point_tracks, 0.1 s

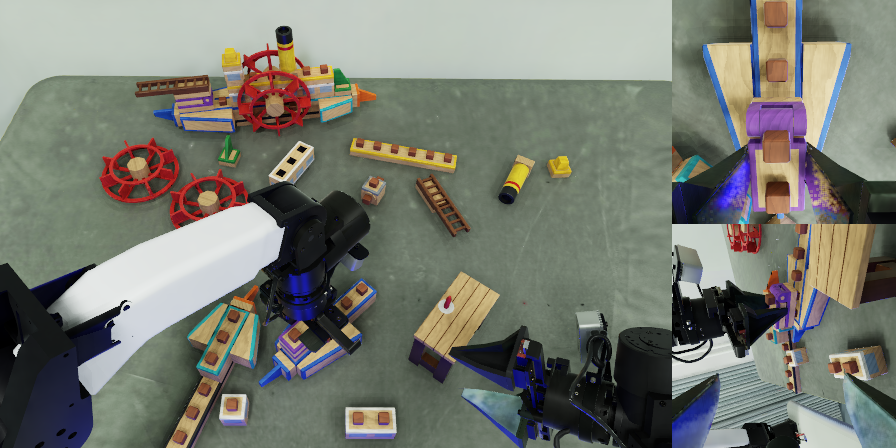R 142 167 574, -83 -10 55, 31 74 60, 75. L -42 140 689, -1 59 81, 70 58 -41, 31. Camera 708, 0 -58 -81
0: (585.1, 408.3, 0.508)
1: (458.5, 350.5, 0.545)
2: (472.3, 399.2, 0.602)
10: (300.0, 285.8, 0.592)
11: (317.8, 343.5, 0.678)
12: (291.6, 317.7, 0.699)

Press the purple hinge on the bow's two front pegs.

0: (585.1, 408.1, 0.508)
1: (458.4, 350.2, 0.545)
2: (472.4, 399.3, 0.602)
10: (300.8, 286.9, 0.595)
11: (310.5, 335.9, 0.688)
12: (300.3, 325.9, 0.696)
